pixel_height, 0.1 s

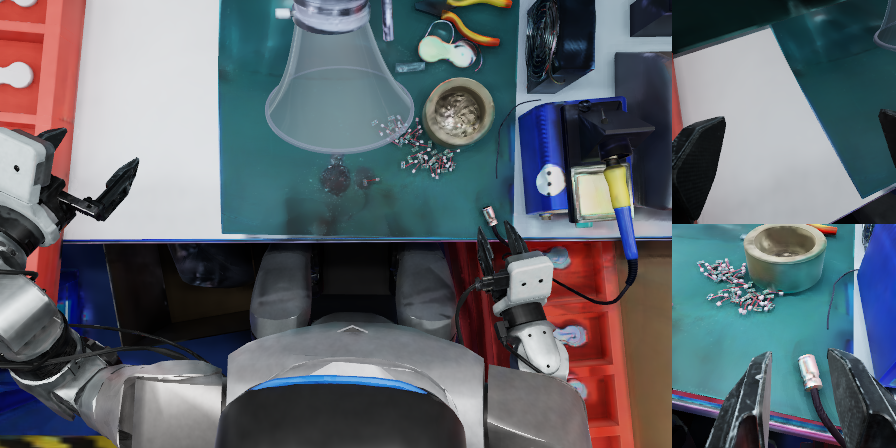R 193 676 -10, -18 42 89, 98 0 20, 29. L -270 531 76, 34 61 71, 92 -4 -40, 82. Camera 734, -3 100 0, 100 3 0

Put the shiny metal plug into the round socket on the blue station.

R501233051499500500499
